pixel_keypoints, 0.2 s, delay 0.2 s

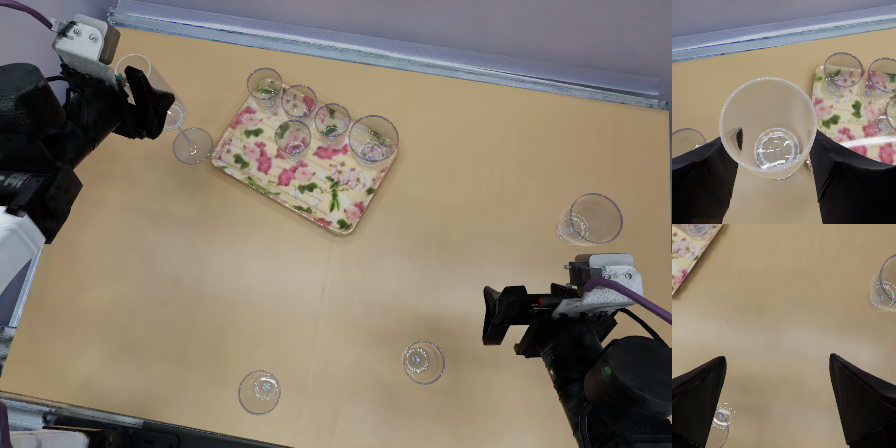R 238 84 545, -4 -70 71, 100 -3 2, 83. L -272 -195 624, 32 -76 57, 94 33 -9, 53. Camera 757, 0 -24 -97

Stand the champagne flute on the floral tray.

R725734500647600500726596500 L237356408316283420277263418
